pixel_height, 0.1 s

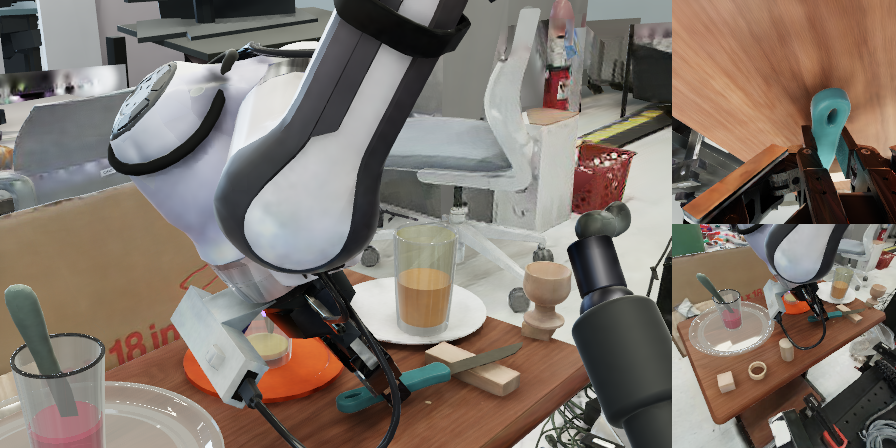R 46 414 708, 53 81 26, -43 -1 90, 21. Camera 434, 0 35 94, 100 0 0

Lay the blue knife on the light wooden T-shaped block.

R388385021500500500479
